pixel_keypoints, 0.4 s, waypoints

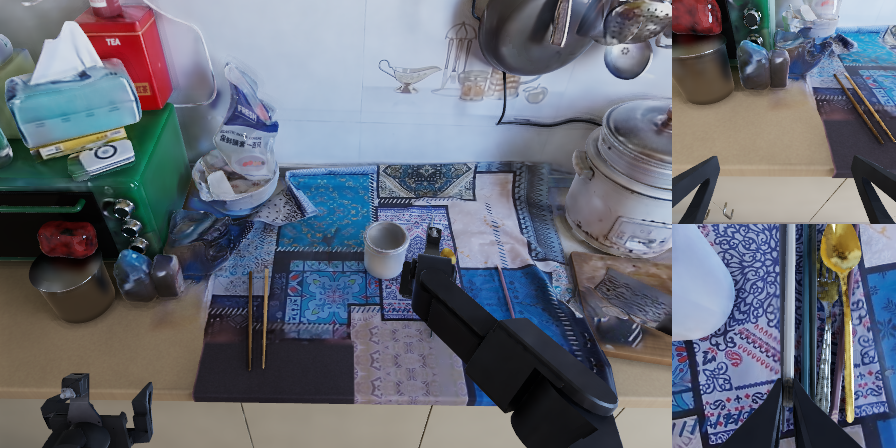R 181 136 1043, 8 31 95, 98 15 -13, 8. L -342 259 793, 2 -41 91, 100 0 -2, 100. Camera 872, 1 -70 -71

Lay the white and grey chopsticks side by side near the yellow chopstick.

R593569493583586494592588495 L246841500319747500245747500
